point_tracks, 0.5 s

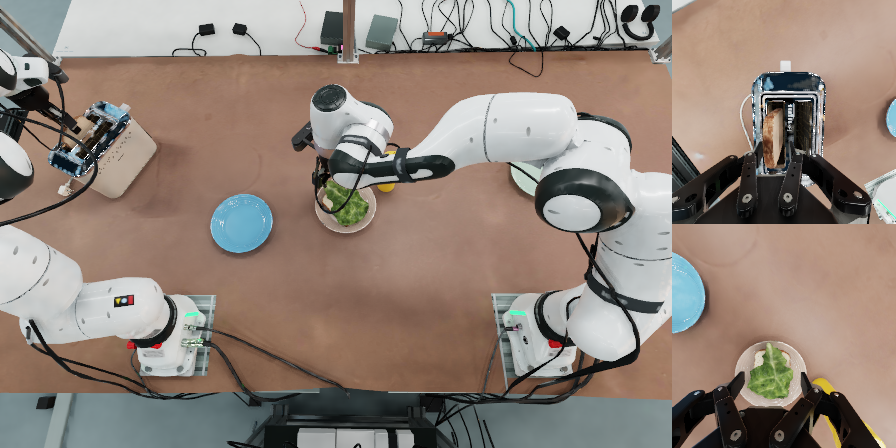R -7 -145 1005, 1 29 96, 66 -72 21, 88. L -767 -280 973, 3 33 94, 88 44 -18, 45. Camera 1042, -2 -32 -95
0: (332.9, 155.6, 0.890)
1: (321.6, 187.8, 0.994)
2: (345.7, 162.7, 1.016)
10: (33.6, 98.4, 0.860)
11: (78.4, 131.3, 0.967)
12: (61.6, 122.5, 0.979)

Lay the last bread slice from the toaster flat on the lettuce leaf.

0: (333.7, 155.4, 0.885)
1: (322.6, 189.3, 0.985)
2: (346.8, 164.2, 1.011)
10: (35.9, 99.7, 0.870)
11: (79.8, 132.1, 0.977)
12: (62.9, 123.2, 0.989)
